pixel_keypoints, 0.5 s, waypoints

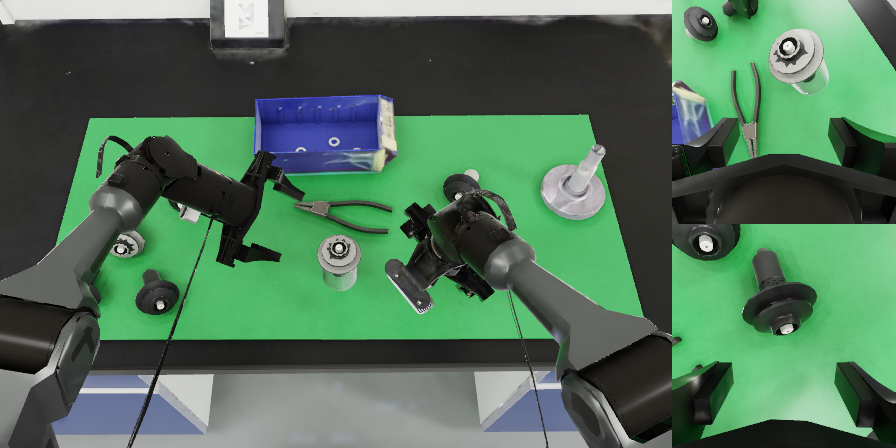R 160 54 877, 7 24 97, 62 75 -23, 81. L -78 0 845, 64 31 70, -35 93 -9, 81. Camera 849, -1 -50 -87

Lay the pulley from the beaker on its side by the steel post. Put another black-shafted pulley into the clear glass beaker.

R603519480560508478577610468 L337427520364497559415433525
